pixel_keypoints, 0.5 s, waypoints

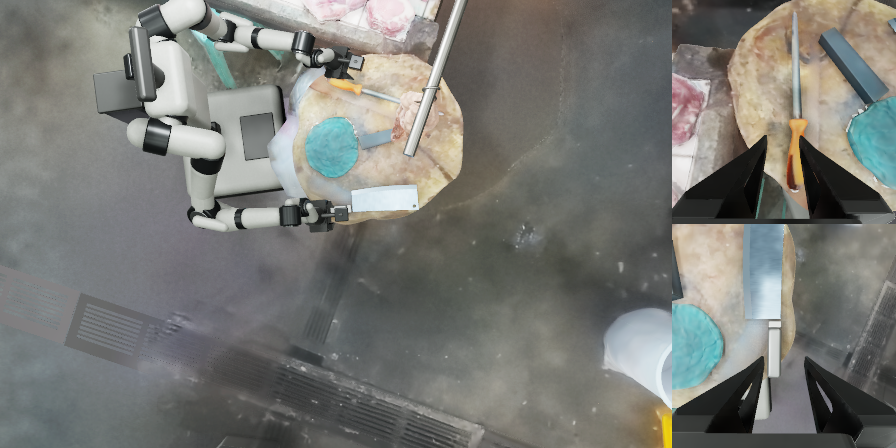R -14 -28 1905, 49 -4 87, 6 100 1, 49. L 54 -498 1903, 61 18 77, -29 96 1, 38. Base. Camera 2003, -3 0 -100

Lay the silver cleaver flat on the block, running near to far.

R477489500495471500496506500 L494253500514289500519260500 B500500500
